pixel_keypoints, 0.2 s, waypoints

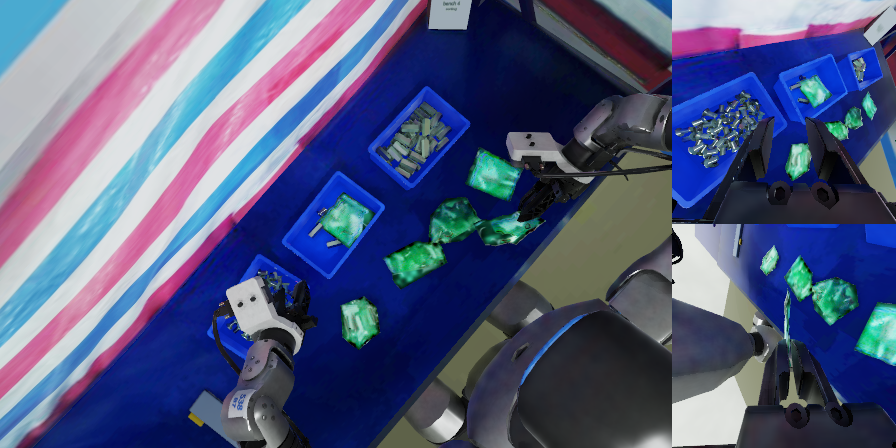R 268 -14 770, -48 67 57, 7 -62 78, 5. L -63 95 778, 12 -54 83, 84 -39 -37, 33. Camera 890, 0 -14 -99

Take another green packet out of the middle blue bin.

R763391507702488511698476505 L440690500470589502443607499
